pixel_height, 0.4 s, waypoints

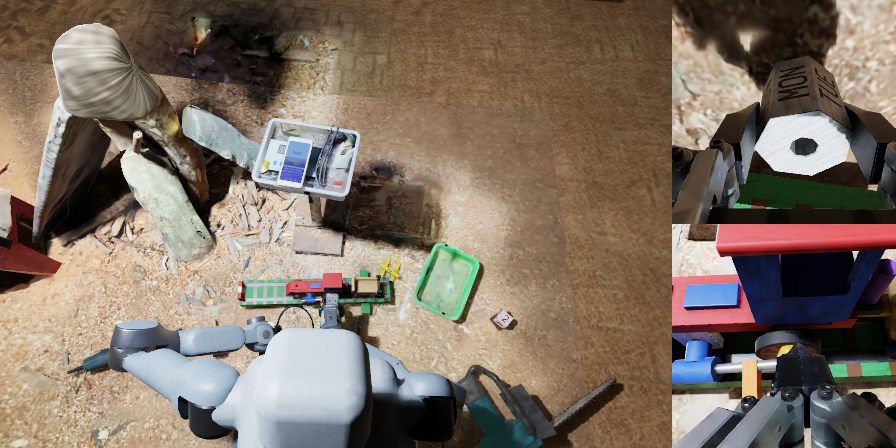R -16 1452 323, 0 75 66, 100 -1 2, 0. L -251 1525 210, -3 98 19, -97 1 -24, 51. Camera 1568, 0 92 40, 100 0 0

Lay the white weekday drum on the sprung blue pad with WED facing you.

R332298116 L279318102470468469459
